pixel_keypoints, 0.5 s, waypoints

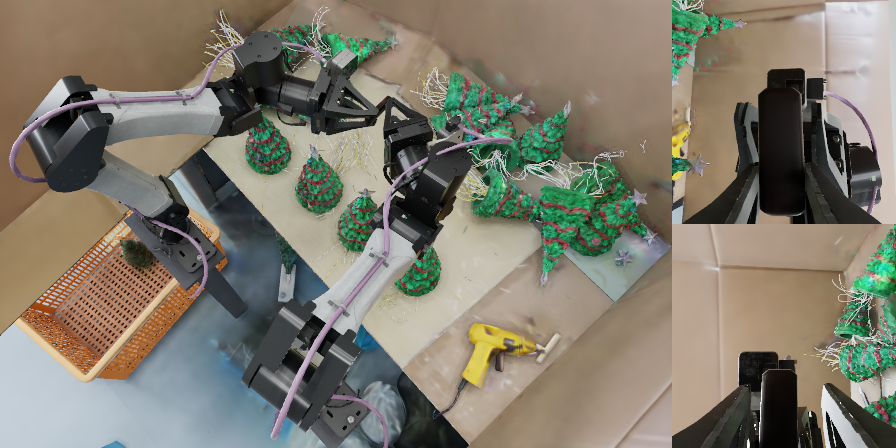R 92 -177 798, -25 -85 47, 10 46 88, 37. L 52 -174 795, 95 28 -9, 1 -36 -93, 22. Camera 989, 0 -36 -93

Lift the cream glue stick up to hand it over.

R628469482621373523627412507 L398286510470269547470275522
